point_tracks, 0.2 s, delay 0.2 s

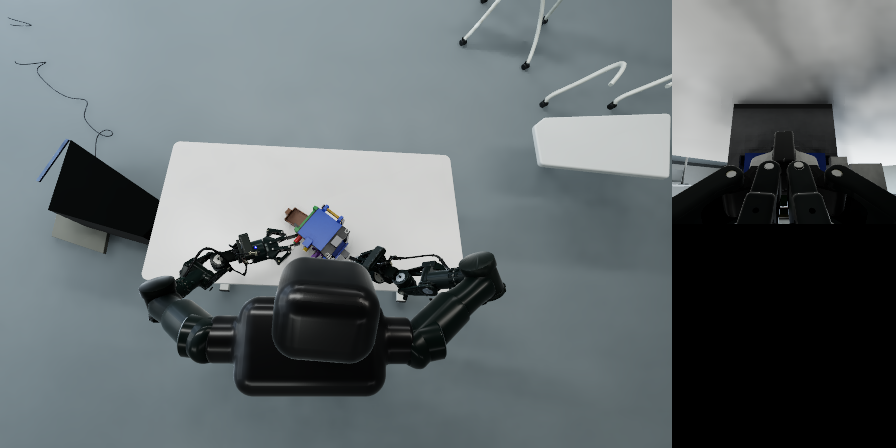R 60 130 1238, -56 -19 80, -62 74 -25, 3. L -145 58 1204, 90 -25 35, 36 89 -29, 29. Camera 1283, 1 -31 -95
0: (373.8, 269.2, 1.142)
1: (354.4, 256.9, 1.241)
2: (350.6, 261.7, 1.235)
10: (262.5, 249.8, 1.162)
11: (297.6, 246.6, 1.197)
12: (293.1, 234.2, 1.211)

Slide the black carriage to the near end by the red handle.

0: (370.7, 266.7, 1.144)
1: (351.5, 254.7, 1.243)
2: (347.7, 259.5, 1.237)
10: (262.4, 249.9, 1.162)
11: (297.5, 246.6, 1.197)
12: (293.0, 234.4, 1.211)
